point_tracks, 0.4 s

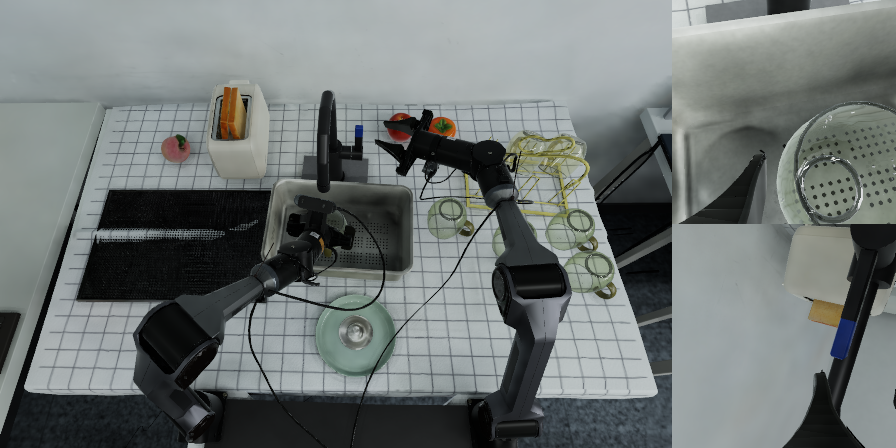R 106 -192 854, -82 -34 46, -43 90 -9, 39. L -21 -2 928, 22 -31 93, 96 23 -16, 99. Camera 937, -2 -42 -91
0: (437.3, 149.1, 0.798)
1: (390.9, 123.1, 0.857)
2: (379.6, 147.0, 0.851)
10: (313.0, 241.0, 0.817)
11: (351.6, 229.0, 0.919)
12: (303.1, 217.6, 0.938)

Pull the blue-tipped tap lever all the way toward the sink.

0: (410.4, 147.2, 0.834)
1: (367.6, 122.4, 0.892)
2: (356.8, 145.3, 0.888)
10: (309.4, 247.6, 0.788)
11: (349.0, 236.1, 0.892)
12: (298.6, 223.9, 0.909)
